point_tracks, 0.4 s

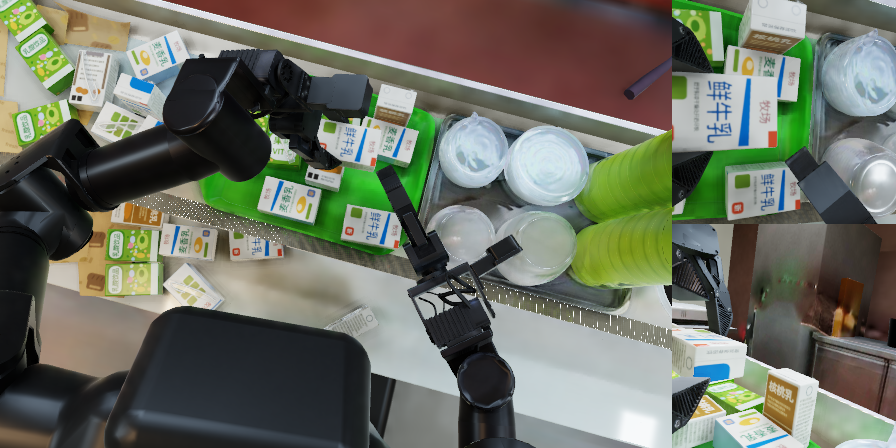R 81 -74 879, -42 -88 25, 19 18 97, 64. L 1 -133 906, 41 21 89, -20 97 -14, 61. Camera 1144, 0 -13 -99
0: (422.0, 244.7, 0.849)
1: (384.5, 169.8, 0.838)
2: (389.7, 183.9, 0.919)
10: (302.8, 113.6, 0.800)
11: (331.9, 166.0, 0.901)
12: (341.8, 118.3, 0.912)

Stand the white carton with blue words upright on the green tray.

0: (393.1, 238.0, 0.877)
1: (363.6, 162.7, 0.846)
2: (360.7, 175.1, 0.935)
10: (282.3, 91.6, 0.780)
11: (315.4, 143.7, 0.882)
12: (324.2, 101.7, 0.891)
